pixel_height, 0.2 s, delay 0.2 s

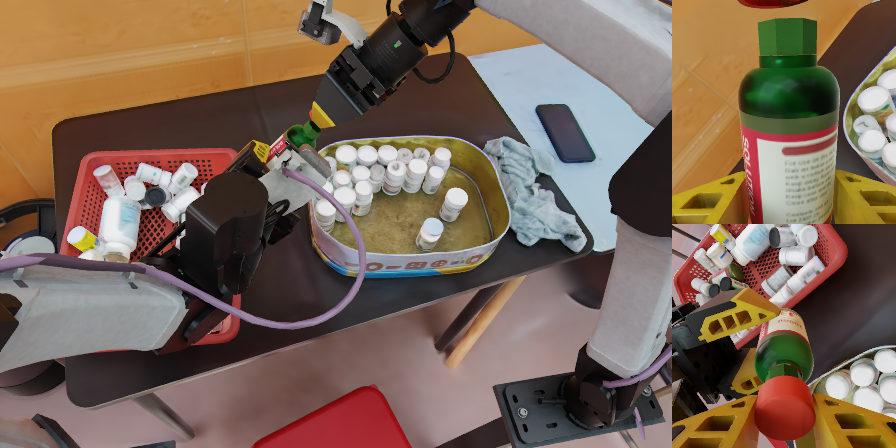R 23 412 408, -62 77 -18, 35 47 81, 26. L -37 481 383, 23 21 95, 76 57 -31, 39. Camera 640, 7 85 52, 100 -8 0

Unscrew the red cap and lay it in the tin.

R359134211500524485486 L275162157499502497486
